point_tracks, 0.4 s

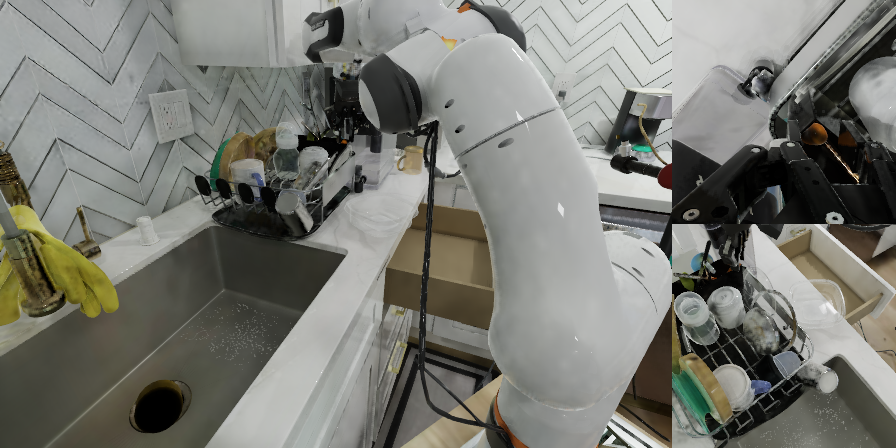R 26 -248 1015, -5 81 59, -94 16 -29, 35. Camera 426, 0 -89 -46
0: (348.1, 96.0, 0.945)
1: (354.1, 137.6, 1.024)
2: (336.1, 139.2, 1.007)

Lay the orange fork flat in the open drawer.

0: (348.3, 95.9, 0.944)
1: (348.6, 138.0, 1.018)
2: (342.1, 138.6, 1.012)
